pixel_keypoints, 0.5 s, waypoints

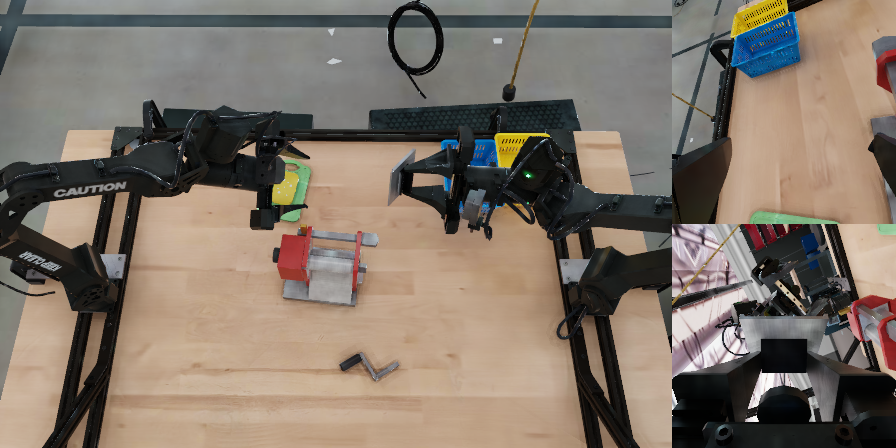R 120 -70 883, -100 -5 4, -1 75 66, 40. L -58 -73 952, 82 7 57, -5 100 -6, 79. Camera 1028, -1 -41 -91

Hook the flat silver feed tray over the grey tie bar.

R649440500575427515573443485 L456385518524445472533352442
